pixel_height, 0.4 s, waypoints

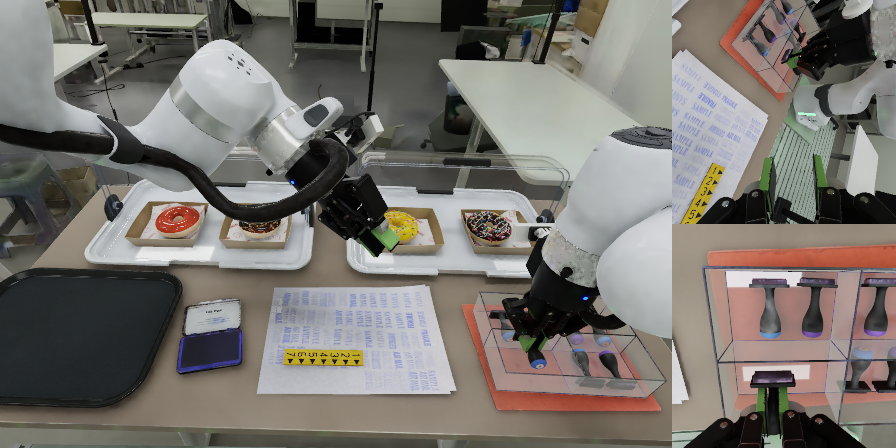R 316 503 344, 0 100 0, 100 0 -3, 12. L 77 362 404, 70 58 -41, 37 -79 -49, 38. Camera 573, 2 63 78, 100 -3 0

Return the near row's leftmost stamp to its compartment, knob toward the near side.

R521357025500500500488 L382243212500500500501
